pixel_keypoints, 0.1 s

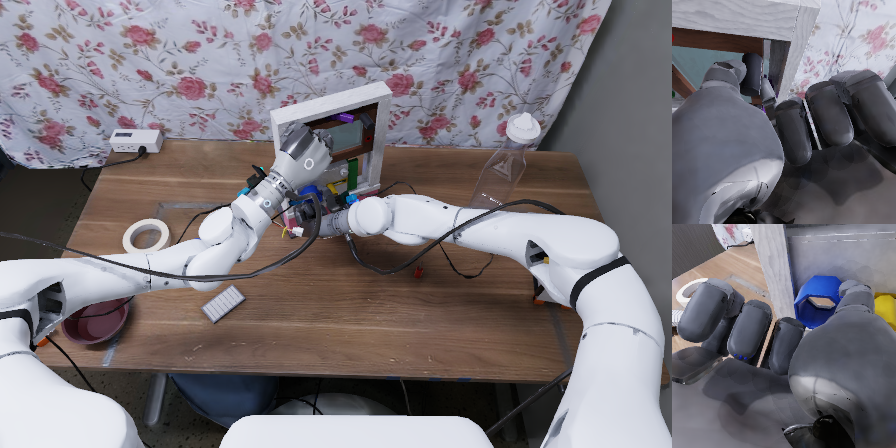R -59 -68 1054, -41 -72 56, 66 -66 -36, 44, tips -43 -141 234, -40 -199 236, -13 -144 135, 8 -147 132, 29 -154 129. L -53 -176 900, -16 -63 76, 66 -64 -39, 16, tips -56 152 223, -58 179 224, -25 147 126, -5 153 128, 13 161 121. Camera 968, 2 -59 -81

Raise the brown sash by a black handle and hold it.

R495512500474463492478454508t500501500i500500500m500500500 L482427514478377516472386509t500500500i500500500
